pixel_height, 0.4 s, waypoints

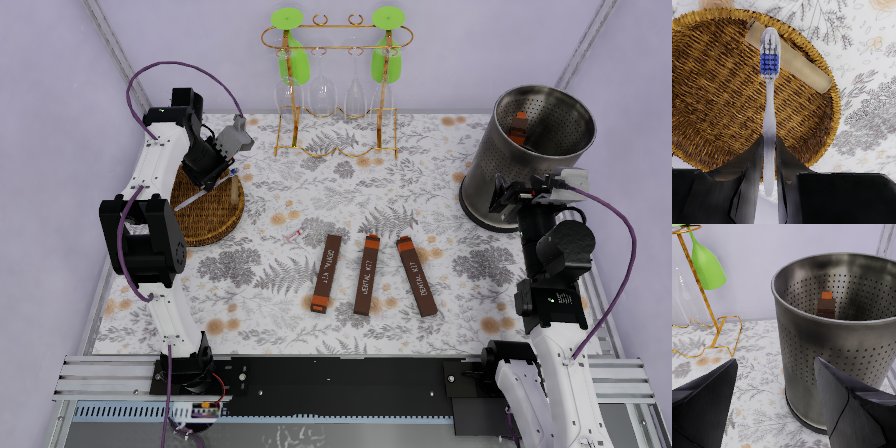R 327 634 464, 1 -12 99, 100 7 -1, 61. L -299 815 580, 15 96 24, 62 10 -78, 9. Camera 943, 0 86 50, 100 1 0

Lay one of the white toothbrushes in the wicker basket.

R466245179445480498501 L196187079497513502491
